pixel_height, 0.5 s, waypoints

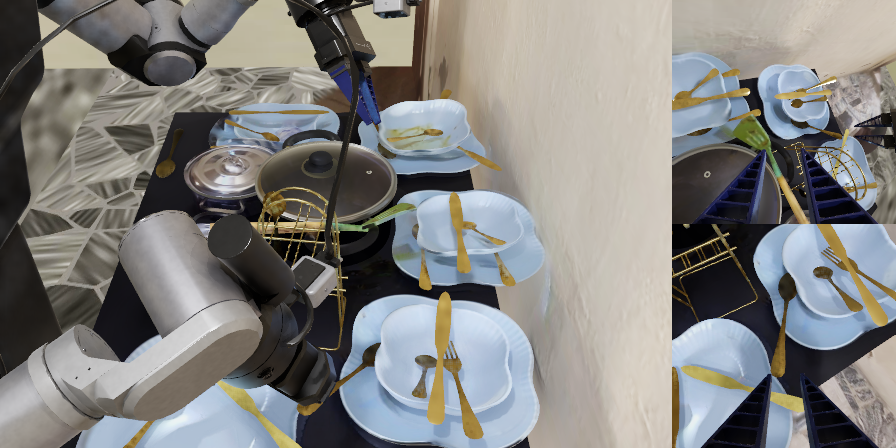R -31 584 450, 30 84 45, 83 1 -56, 30. L 50 424 772, 45 68 -57, -37 -45 -82, 37. Camera 692, 0 62 78, 100 0 0

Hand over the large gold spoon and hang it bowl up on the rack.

R320389053486516510501 L372117267500500500499
